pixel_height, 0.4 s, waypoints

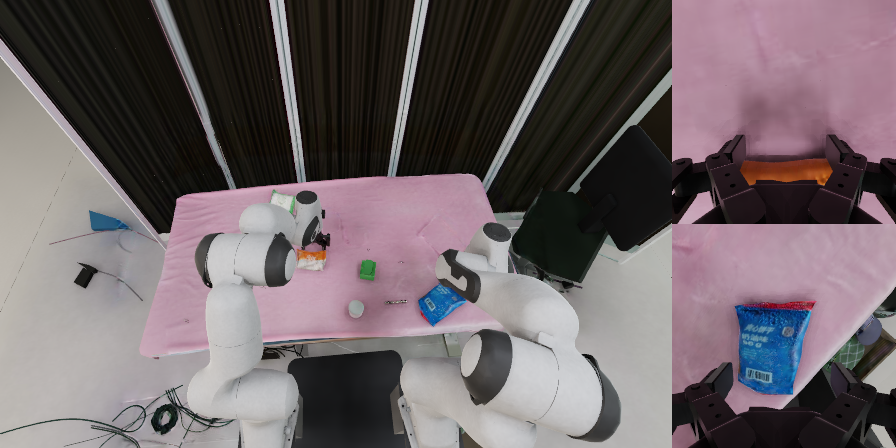R 393 1079 470, 0 100 -1, 68 0 -73, 85. L -113 1217 697, 0 100 0, 100 0 -8, 70. Camera 1235, -2 83 55, 100 2 0

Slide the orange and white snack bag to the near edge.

R461285155500500500501 L312263024500532499500
